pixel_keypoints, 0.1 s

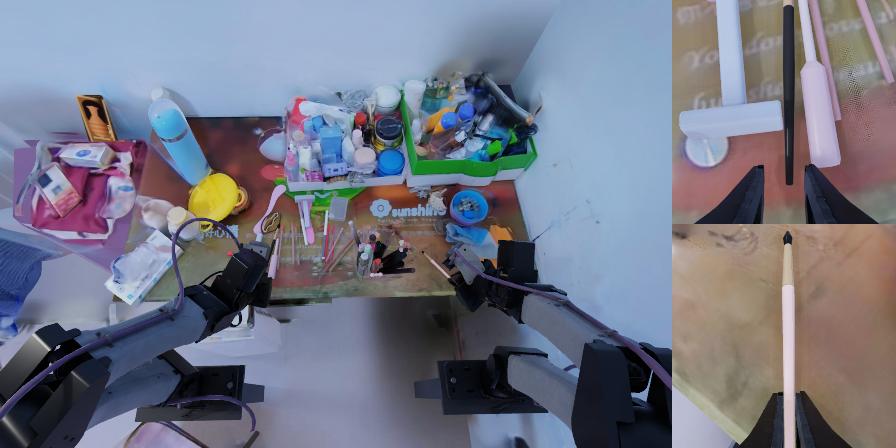R 273 129 864, -35 -1 94, 75 -60 27, 6. L -177 122 855, 12 -12 99, 98 20 -9, 20. Camera 854, 0 -42 -91

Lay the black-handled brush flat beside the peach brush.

R655596500615586501620579499 L404604512433584510414578510
